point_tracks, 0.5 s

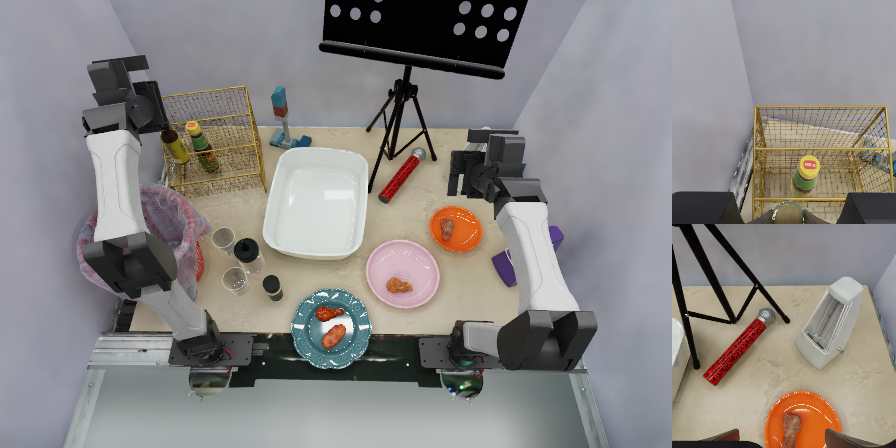R 310 -89 879, 0 -32 95, 100 1 0, 74. L -412 -237 861, -13 -43 89, 98 -16 7, 23. Camera 954, 0 -49 -87
0: (485.1, 200.2, 0.765)
1: (446.3, 186.6, 0.879)
2: (485.7, 187.2, 0.879)
10: (142.8, 133.6, 0.754)
11: (169.3, 121.4, 0.862)
12: (150.5, 124.1, 0.859)

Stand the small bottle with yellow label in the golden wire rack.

0: (485.1, 200.1, 0.765)
1: (446.3, 186.7, 0.879)
2: (485.6, 187.2, 0.879)
10: (143.5, 139.1, 0.767)
11: (164.0, 126.6, 0.875)
12: (155.4, 127.8, 0.873)
